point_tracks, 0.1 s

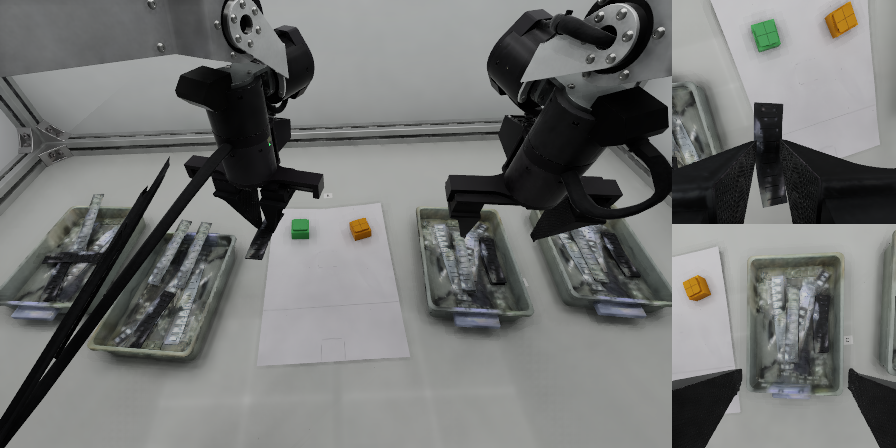R 204 9 408, 4 55 83, 100 4 -7, 87. L -94 0 440, 2 70 72, 97 17 -19, 21. Camera 456, -3 -68 -73
0: (548.2, 163.8, 0.308)
1: (455.8, 229.6, 0.412)
2: (544.5, 233.2, 0.404)
10: (246.6, 146.4, 0.354)
11: (280.2, 226.4, 0.436)
12: (252.0, 221.2, 0.444)

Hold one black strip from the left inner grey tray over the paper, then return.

0: (548.0, 163.8, 0.308)
1: (455.5, 229.5, 0.412)
2: (544.4, 233.2, 0.404)
10: (257.5, 133.5, 0.350)
11: (286.9, 213.9, 0.436)
12: (265.3, 210.8, 0.441)
